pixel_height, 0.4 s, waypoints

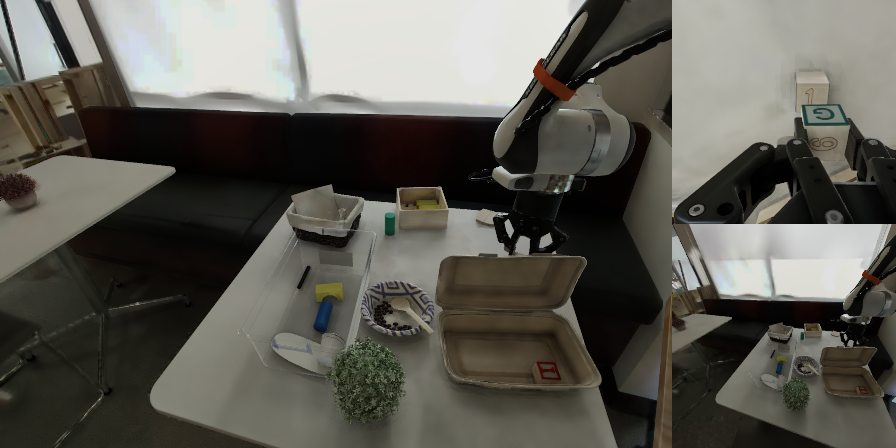R 344 504 562, -10 99 -11, 75 0 -66, 30. Camera 589, -4 56 83, 100 8 0

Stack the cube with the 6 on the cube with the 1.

R518261082501500500470
